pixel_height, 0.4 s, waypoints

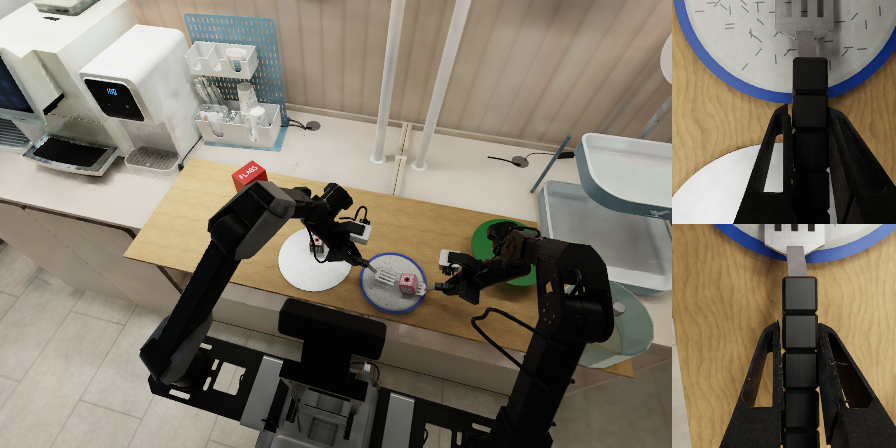R 278 801 374, -46 88 13, 29 1 96, 16. L 52 792 449, 58 80 -19, -32 1 -95, 16. Camera 904, 0 82 58, 100 0 0

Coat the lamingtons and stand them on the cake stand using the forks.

R449288103500500500484 L365265107499501500484
